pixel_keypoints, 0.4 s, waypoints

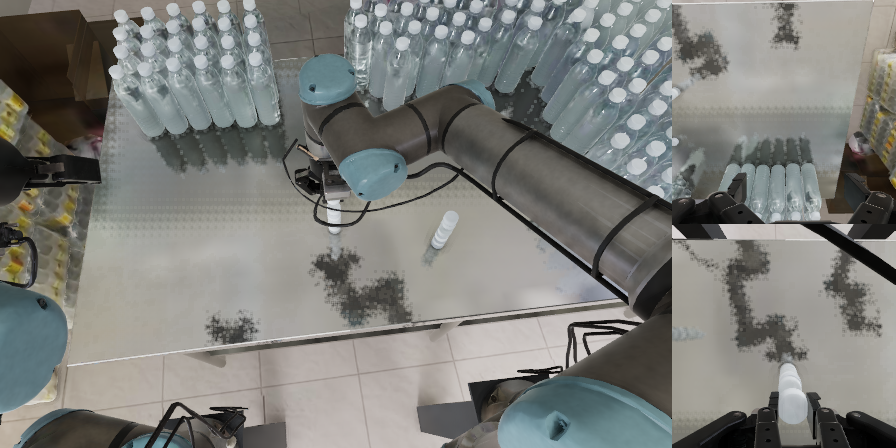R -6 -57 803, 2 42 91, -99 11 -3, 28. L -360 -59 535, -3 -5 100, -99 10 -3, 87. Camera 866, -2 -42 -91

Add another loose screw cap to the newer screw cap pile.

R496412516506459513489462514
